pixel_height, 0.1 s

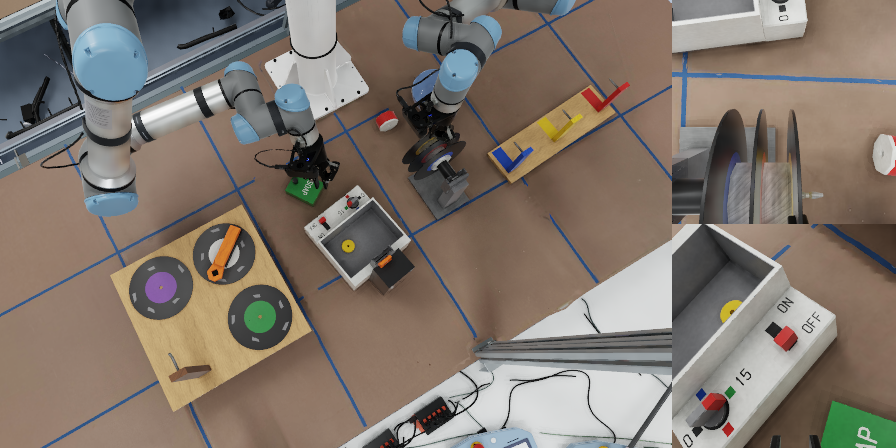R -46 1336 473, 17 92 -36, -96 24 15, 23. L 259 1226 579, 1 100 -2, -52 2 85, 4. Camera 1445, 0 97 26, 100 0 0

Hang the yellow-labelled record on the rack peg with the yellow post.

R307178106477457498507 L432134219500500500497
